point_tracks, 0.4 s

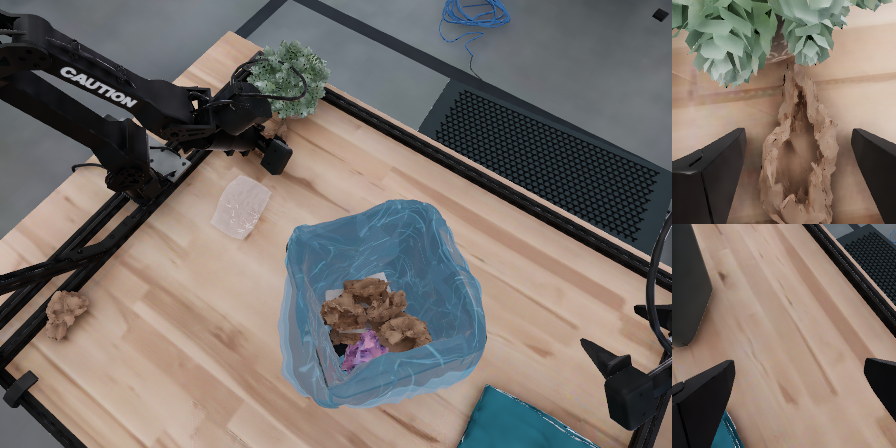R 331 125 505, -31 -24 92, 88 -43 18, 79. L -126 -167 842, 45 -13 89, 74 61 -28, 60. Camera 710, -1 -41 -91
0: (737.4, 391.2, 0.394)
1: (585.3, 350.7, 0.496)
2: (649.7, 310.4, 0.514)
10: (231.0, 134.9, 0.735)
11: (286.1, 149.9, 0.830)
12: (257.5, 127.2, 0.853)

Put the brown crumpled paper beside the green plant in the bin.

0: (737.4, 391.1, 0.394)
1: (585.0, 350.8, 0.496)
2: (649.7, 310.4, 0.514)
10: (230.5, 134.8, 0.735)
11: (274.8, 141.3, 0.839)
12: (267.7, 135.6, 0.844)
